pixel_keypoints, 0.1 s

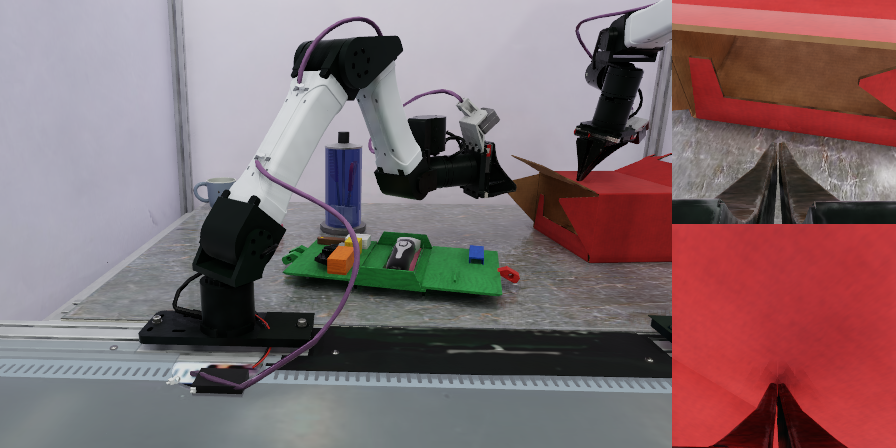R 469 -95 959, -9 90 43, 61 39 -69, 0. L 327 -75 951, 96 -11 25, 28 30 -91, 0. Camera 300, 0 -96 -26

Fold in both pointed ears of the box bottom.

R770340507751431507761436506 L628452513687451514681449514
